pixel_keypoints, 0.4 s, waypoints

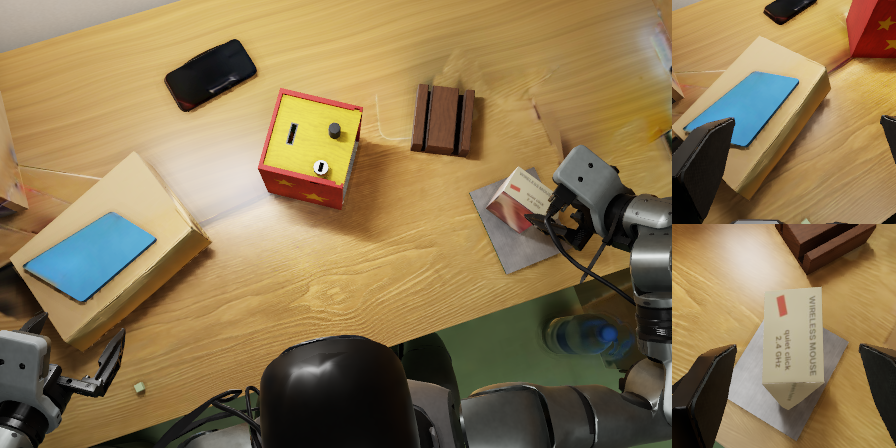R 271 -37 829, -50 -25 83, 62 -77 15, 67. L -278 115 703, 19 -65 73, 98 19 -8, 82. Camera 942, 0 -19 -98

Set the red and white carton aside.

R761494567669496560704427558
